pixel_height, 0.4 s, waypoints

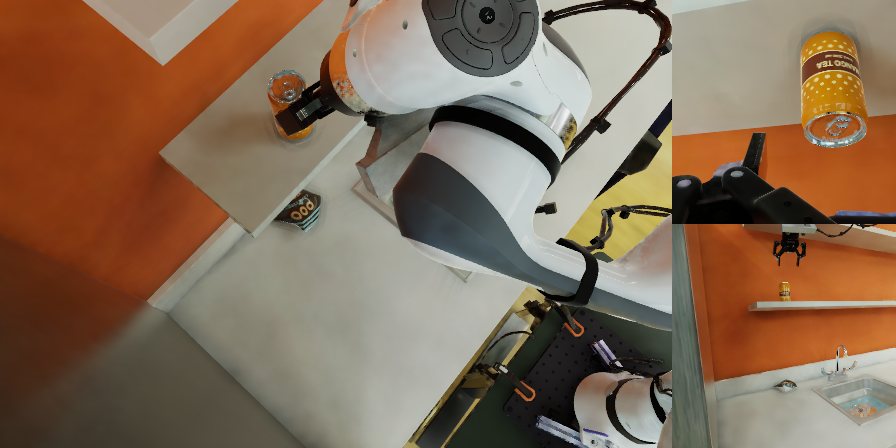R -19 546 341, -31 87 39, -78 0 -62, 87. Camera 1224, 0 95 31, 100 0 0

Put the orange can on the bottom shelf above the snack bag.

R323100670498500498500
